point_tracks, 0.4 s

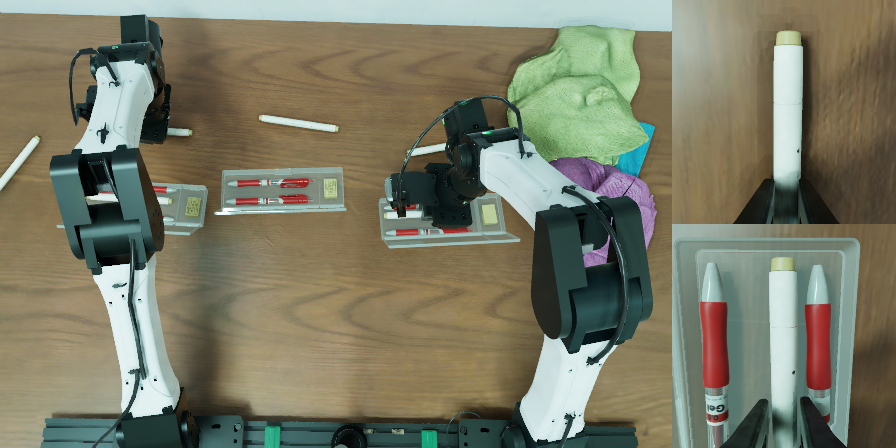R 153 -21 971, -29 30 91, -7 -95 30, 14. L -330 -169 1012, -27 19 94, 5 -98 22, 12. Camera 930, 2 -32 -95
0: (460.1, 186.1, 0.862)
1: (427.1, 221.2, 0.966)
2: (424.8, 202.4, 0.976)
10: (146.6, 101.6, 0.899)
11: (150.5, 120.1, 1.016)
12: (148.3, 137.0, 1.009)

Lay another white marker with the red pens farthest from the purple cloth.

0: (460.7, 185.8, 0.862)
1: (428.1, 224.3, 0.964)
2: (425.0, 198.0, 0.978)
10: (142.8, 94.2, 0.880)
11: (146.9, 114.8, 0.996)
12: (145.6, 125.7, 0.992)
